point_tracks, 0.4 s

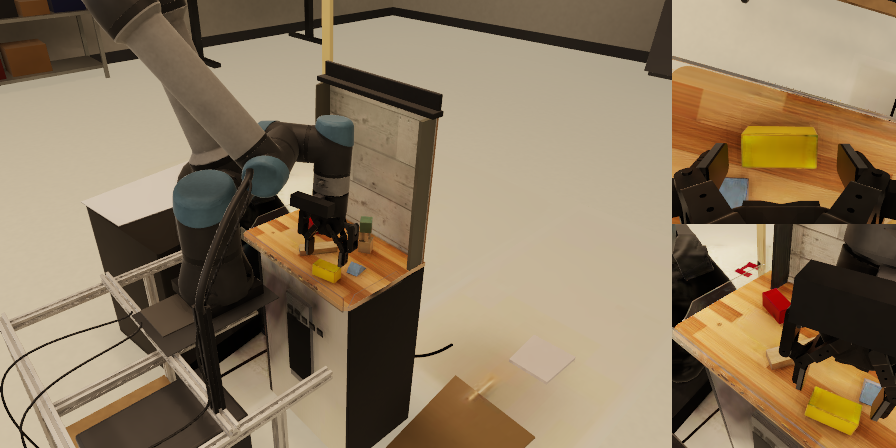R -23 70 1158, -8 90 43, -84 -29 47, 75. Camera 713, 0 -86 -52
0: (329.6, 205.5, 1.106)
1: (344.1, 263.1, 1.135)
2: (307.9, 249.2, 1.180)

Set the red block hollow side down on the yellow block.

0: (329.9, 199.8, 1.099)
1: (339.9, 256.0, 1.134)
2: (313.2, 246.0, 1.167)
